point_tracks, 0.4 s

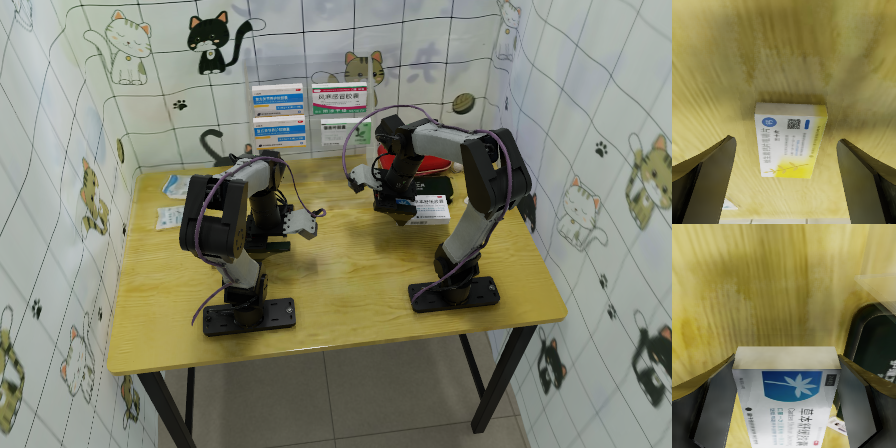R 150 -35 1369, -25 60 75, -6 -79 61, 74. L -179 52 1320, 8 66 75, -3 75 -66, 78. Camera 1069, 0 -67 -74
0: (415.6, 176.3, 1.278)
1: (400.4, 224.6, 1.340)
2: (395.3, 194.7, 1.398)
10: (249.6, 211.7, 1.231)
11: (256.8, 263.1, 1.288)
12: (261.8, 230.5, 1.353)

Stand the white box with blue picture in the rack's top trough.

0: (410.6, 157.4, 1.240)
1: (389.3, 201.0, 1.319)
2: (388.9, 170.1, 1.361)
10: (249.9, 211.6, 1.232)
11: (256.7, 262.7, 1.290)
12: (262.1, 230.3, 1.354)
